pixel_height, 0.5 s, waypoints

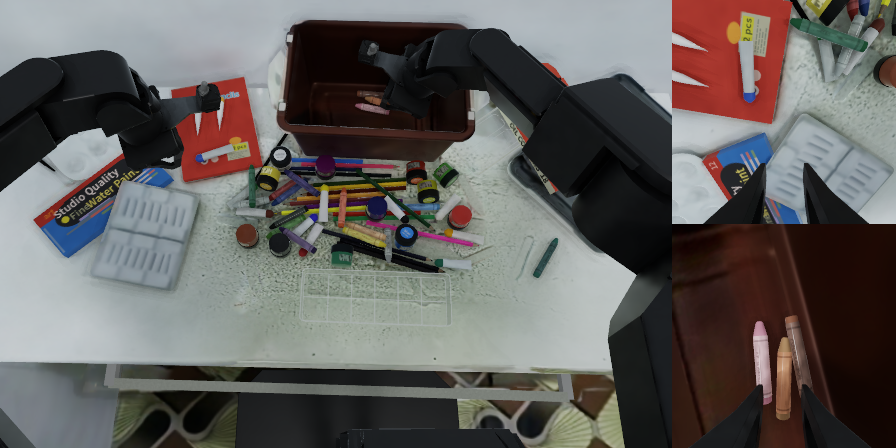R 97 696 475, -39 89 24, 30 -13 95, 25. L -233 613 320, 8 100 4, 39 0 -92, 25. Camera 731, 1 94 33, 100 -1 0

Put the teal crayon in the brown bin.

R388096038500501501503 L170155120500500499501
